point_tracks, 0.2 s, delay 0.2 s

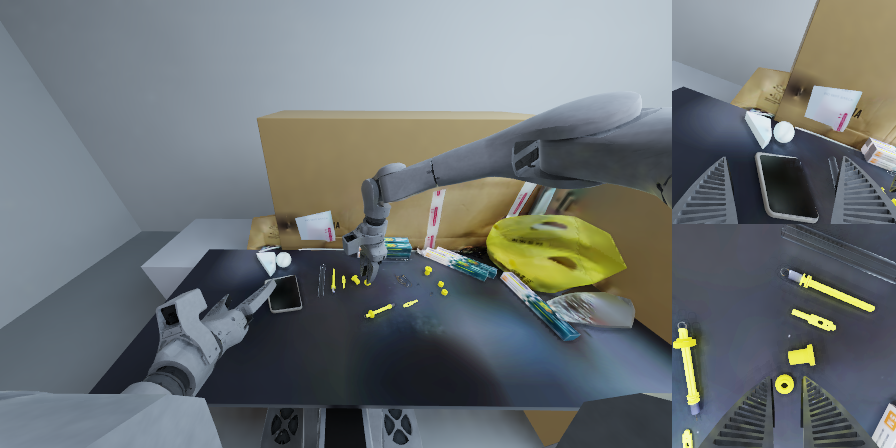R 110 190 699, -1 83 55, -37 -52 77, 31. L -224 175 505, 3 -19 98, 94 -34 -10, 119. Base. Camera 578, 1 -83 -55
0: (370.1, 251.5, 0.632)
1: (370.0, 281.9, 0.679)
2: (363.1, 271.7, 0.718)
10: (222.1, 322.9, 0.387)
11: (274.3, 282.9, 0.498)
12: (226.7, 299.3, 0.511)
base: (0.000, 0.000, 0.000)

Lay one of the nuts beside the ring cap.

0: (397.1, 245.7, 0.617)
1: (399.8, 280.6, 0.651)
2: (383.2, 264.3, 0.714)
10: (222.1, 322.9, 0.387)
11: (274.3, 282.9, 0.498)
12: (226.8, 299.3, 0.512)
